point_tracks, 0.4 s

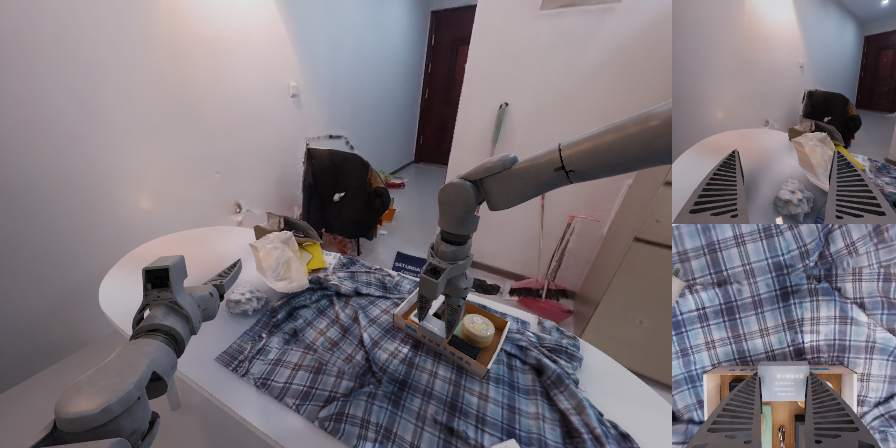R 240 243 655, 1 89 45, -73 -30 61, 59. L -277 93 589, -15 -29 95, 99 -8 14, 119. Base. Camera 605, -1 -89 -46
0: (443.7, 285.4, 0.601)
1: (451.5, 333.5, 0.631)
2: (420.4, 316.2, 0.680)
10: (188.7, 296.8, 0.475)
11: (241.6, 263.7, 0.598)
12: (174.6, 270.1, 0.579)
base: (0.000, 0.000, 0.000)

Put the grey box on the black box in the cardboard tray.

0: (477.7, 291.6, 0.593)
1: (483.3, 339.6, 0.624)
2: (450.1, 321.7, 0.672)
10: (188.8, 296.8, 0.476)
11: (241.7, 263.6, 0.598)
12: (174.6, 270.0, 0.580)
